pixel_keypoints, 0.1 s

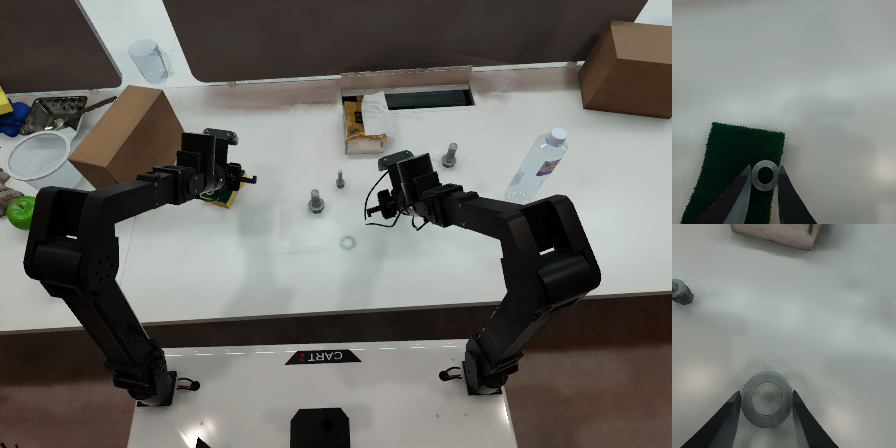R 132 -58 938, -18 -11 98, 94 -30 14, 36. L -245 -118 962, 14 -19 97, 98 16 -11, 19. Camera 832, -2 -50 -87

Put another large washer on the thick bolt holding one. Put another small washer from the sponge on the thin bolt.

R587445493564446497573443491 L388425491414423493407421492
